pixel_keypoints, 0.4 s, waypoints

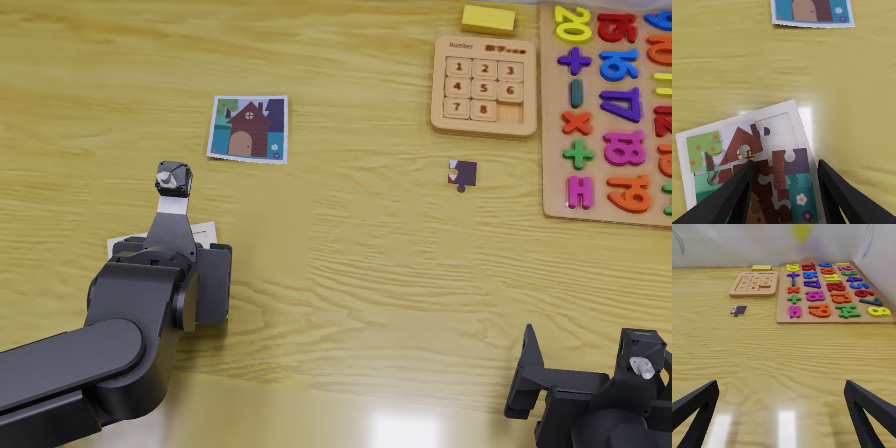R 218 103 723, 6 -64 77, 100 8 -1, 100. L -141 42 820, 6 -11 99, 100 8 -5, 50. Camera 760, 0 -49 -87

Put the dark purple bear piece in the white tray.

R778852500679669500823686500 L326582487396555489320545490
